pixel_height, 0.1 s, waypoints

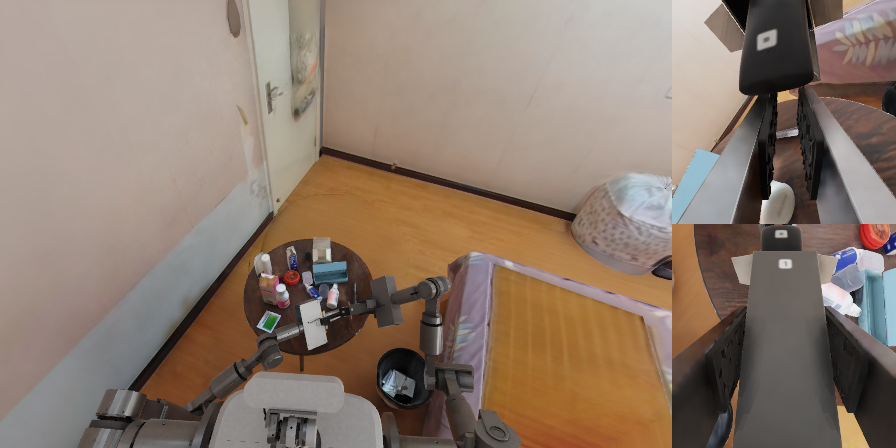R 138 1112 622, -54 80 24, -15 -37 92, 37. L 55 1163 629, 84 26 48, 22 65 -72, 11. Camera 1858, 2 72 69, 100 -3 0

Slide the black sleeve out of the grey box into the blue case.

R363308746501500501489 L340312696499500499539
